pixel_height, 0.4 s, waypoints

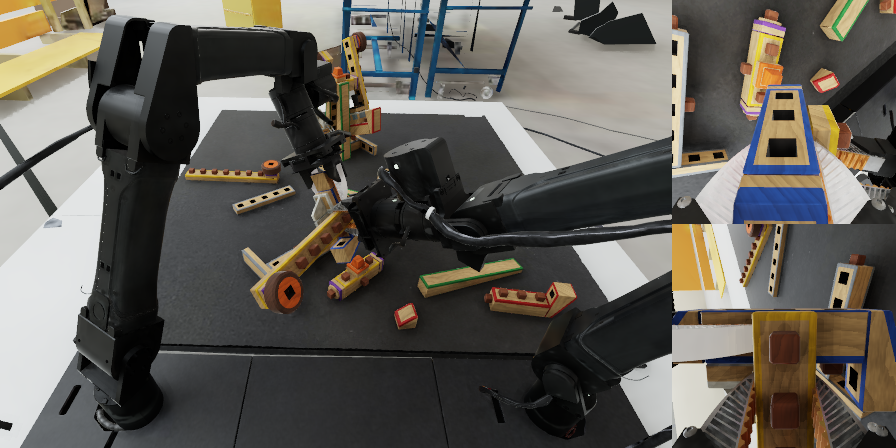R 19 378 465, -61 50 61, 40 87 -30, 31. L -4 367 518, 40 87 -30, 75 -50 -44, 31. Camera 557, 0 64 77, 100 -1 0

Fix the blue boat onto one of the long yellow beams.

R351216179503505497489 L328196184501501506493
